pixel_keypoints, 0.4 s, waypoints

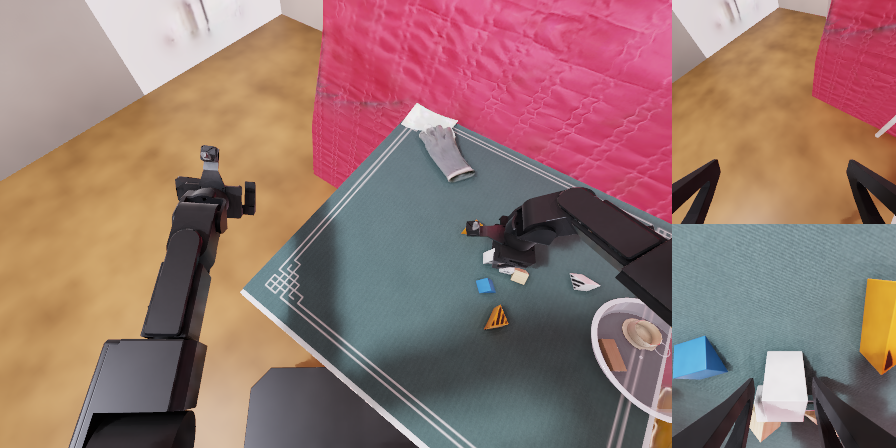R 376 75 696, -1 50 86, 26 -83 49, 46. L -240 -83 644, -9 -45 89, 99 6 13, 99. Base. Camera 667, 1 -50 -87

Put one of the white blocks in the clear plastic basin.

R688511505660558515660538494 L374477500418446500361440500 B500500500
